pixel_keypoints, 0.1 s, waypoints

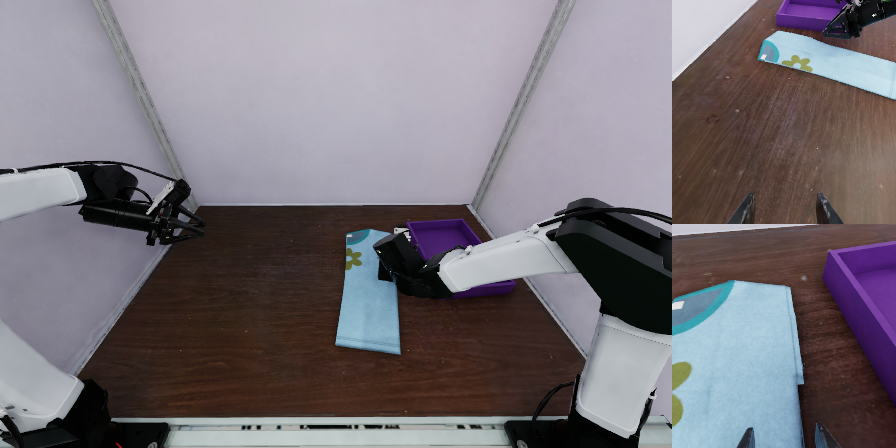R 163 106 685, 6 -8 100, 100 7 -5, 35. L -324 10 572, 82 22 53, 32 59 -74, 36. Camera 575, 0 -78 -63

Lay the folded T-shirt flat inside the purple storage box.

R565585534546566530569568526 L301488500363518494366495504
